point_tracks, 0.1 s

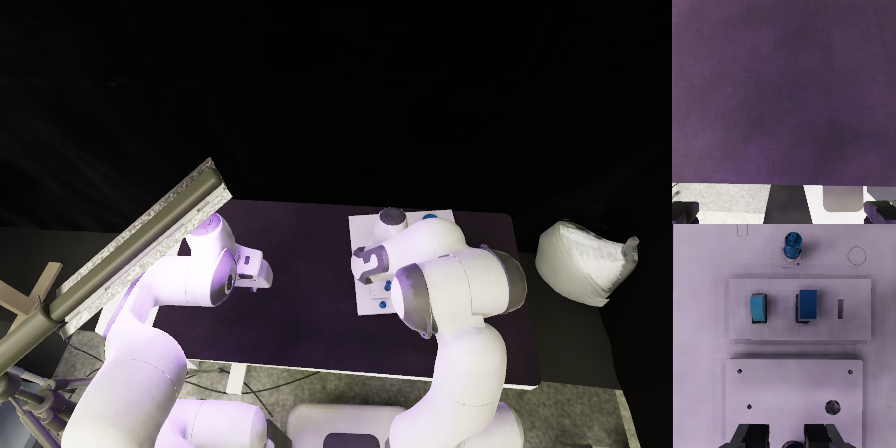R 157 138 1278, 3 56 83, 100 -7 1, 17. L -253 157 1003, 1 56 83, 100 5 -5, 78. Camera 1215, -3 -56 -83
0: (387.9, 247.7, 1.178)
1: (379.3, 267.4, 1.277)
2: (390.9, 266.5, 1.278)
10: (223.5, 263.4, 0.904)
11: (254.6, 287.3, 1.001)
12: (216.2, 285.1, 1.006)

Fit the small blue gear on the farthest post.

0: (388.4, 264.9, 1.137)
1: (376.6, 283.9, 1.236)
2: (393.7, 282.8, 1.237)
